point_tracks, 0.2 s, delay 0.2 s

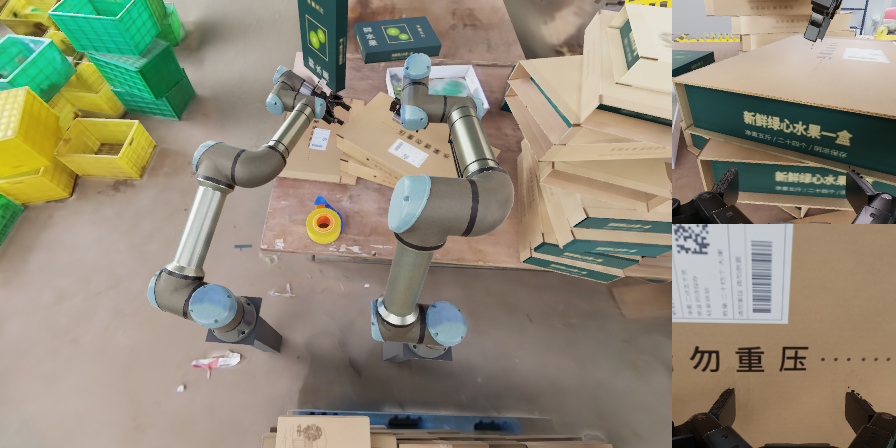R 272 -380 1136, 14 19 97, -81 -54 22, 88. L 44 -452 1262, 87 45 22, -31 83 -45, 87. Camera 1363, 0 -47 -88
0: (411.0, 105.7, 1.020)
1: (420.0, 130.6, 1.124)
2: (395.5, 117.3, 1.148)
10: (321.5, 101.4, 1.236)
11: (342.7, 125.4, 1.238)
12: (350.2, 108.3, 1.287)

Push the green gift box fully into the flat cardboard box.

0: (435.7, 99.3, 1.052)
1: (446.7, 120.7, 1.151)
2: (422.3, 108.6, 1.182)
10: (321.5, 101.4, 1.236)
11: (342.6, 125.5, 1.238)
12: (350.2, 108.3, 1.287)
